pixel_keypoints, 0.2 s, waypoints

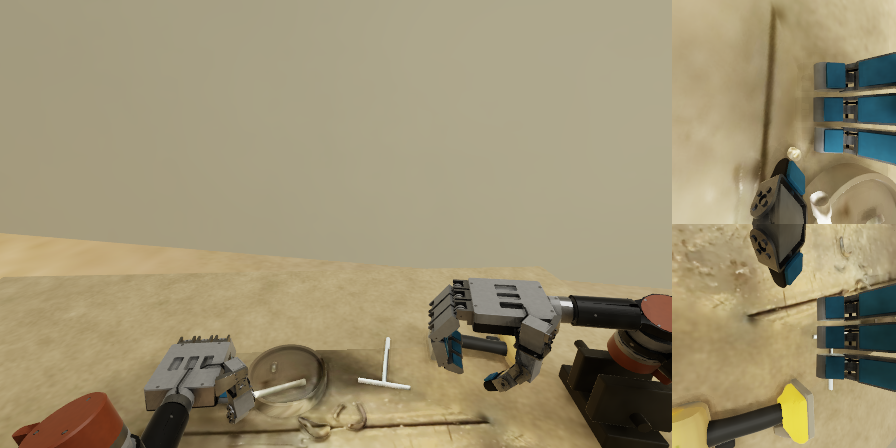R 233 254 546, -1 94 35, 66 27 -70, 30, tips -99 -65 136, -97 -108 134, -71 -124 130, -45 -139 126. L -201 342 601, 0 95 32, -61 -25 75, 20, tips -99 69 133, -91 102 127, -64 115 124, -36 127 115. Base. Camera 547, 0 -94 -35

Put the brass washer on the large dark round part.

R647634500621708503652736496i500501500m500501500r500501500 L387695500389760503399785496t500500500m500500500r500499499
